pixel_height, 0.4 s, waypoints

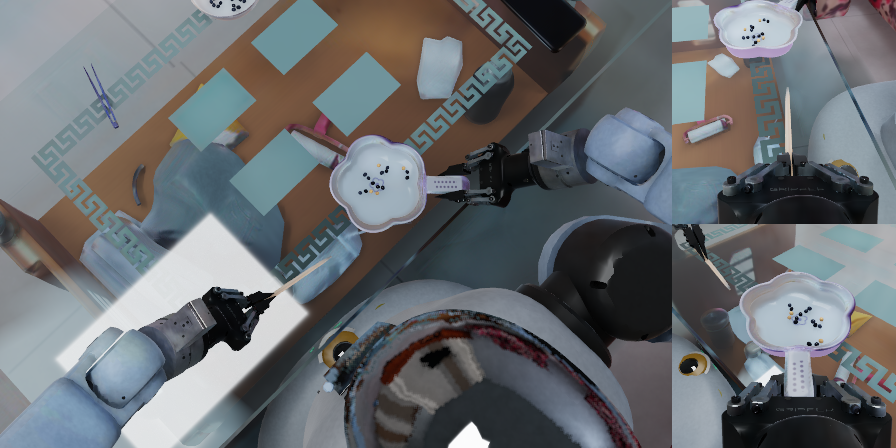R 161 1204 286, -70 71 0, 1 1 100, 28. L -97 1205 117, 54 76 37, 56 0 -83, 4. Camera 1219, 0 98 19, 100 0 0

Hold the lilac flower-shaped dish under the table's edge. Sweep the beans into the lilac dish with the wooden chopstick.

R441186015501500500531 L271297014500500500526
